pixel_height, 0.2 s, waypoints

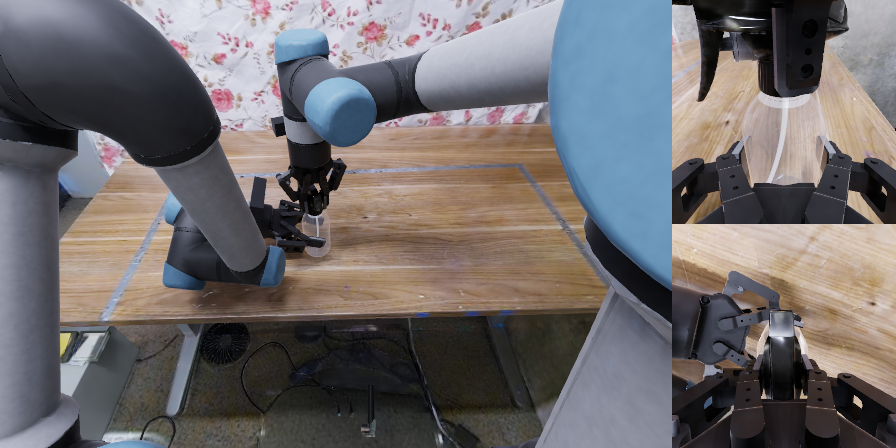R -50 427 479, 0 100 -1, 92 0 39, 30. L -47 513 480, 94 34 8, 8 0 -100, 56. Camera 575, -1 72 70, 100 1 0

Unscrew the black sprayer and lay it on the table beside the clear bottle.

R314200154501468500470 L318231063500500500460
